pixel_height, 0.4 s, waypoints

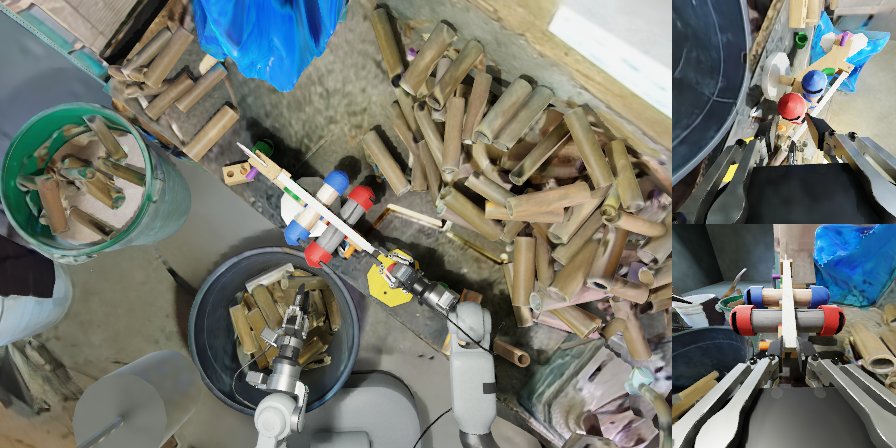R 85 1172 31, -76 26 60, 62 0 78, 20. L -78 1164 -75, 20 40 89, -18 -88 43, 41. Camera 1321, 0 100 8, 100 0 0

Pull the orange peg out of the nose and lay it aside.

R369249149500500500480 L310287141500501500494
